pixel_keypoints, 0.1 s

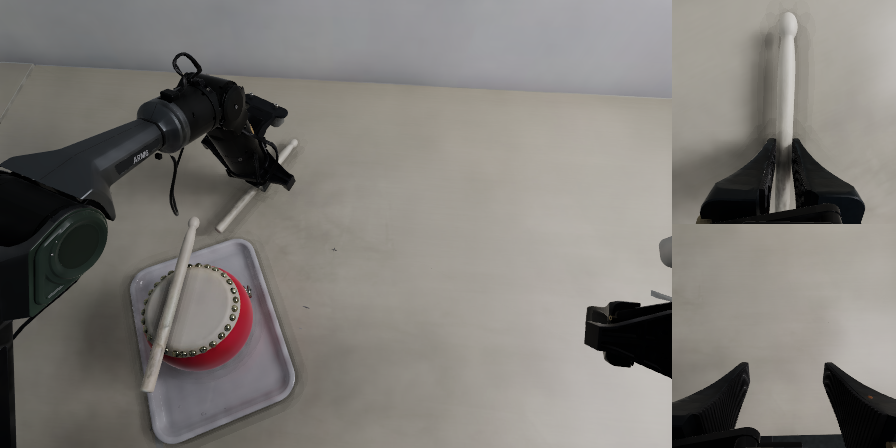R 298 97 407, 4 0 100, 100 8 -4, 68. L -132 -75 713, 9 35 93, 86 45 -25, 13. Camera 619, 0 -48 -88

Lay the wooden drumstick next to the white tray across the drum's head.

R889708500756641500842653500 L392334395423401417413394413
